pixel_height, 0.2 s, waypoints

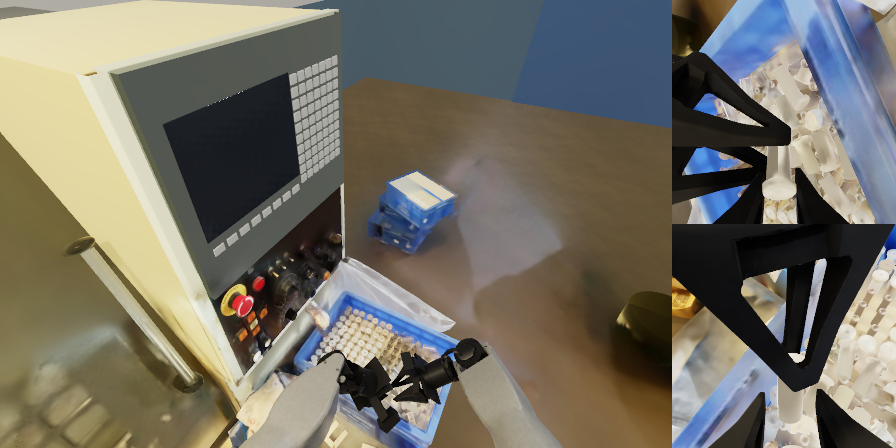R 129 857 357, -79 60 -10, -6 8 99, 31. L 102 842 357, 58 80 17, -70 59 -41, 19. Base. Camera 1049, -2 65 76, 100 3 0

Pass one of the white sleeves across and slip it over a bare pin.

R407384211499503497501 L382387215499499504494 B500500500
